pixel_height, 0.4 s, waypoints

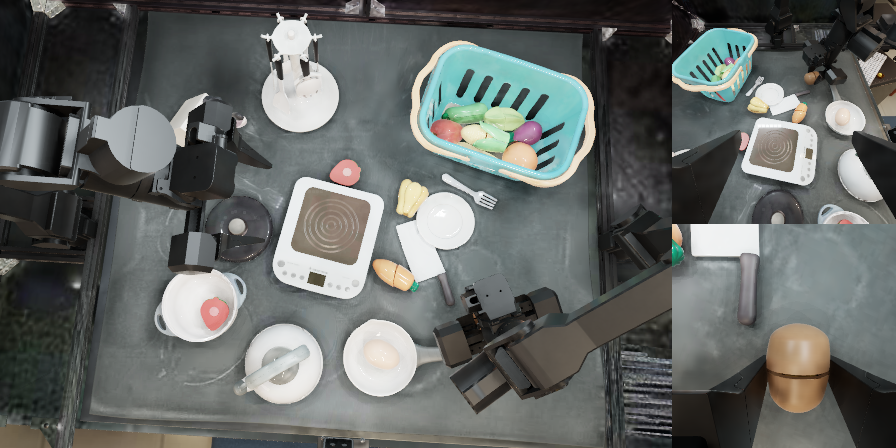R 236 884 35, -5 96 28, 94 -5 33, 40. L -92 612 156, 77 64 -6, -7 0 -100, 86. Camera 908, 0 98 21, 100 0 0

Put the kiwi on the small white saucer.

R486315033500500500495 L258202296500500500500
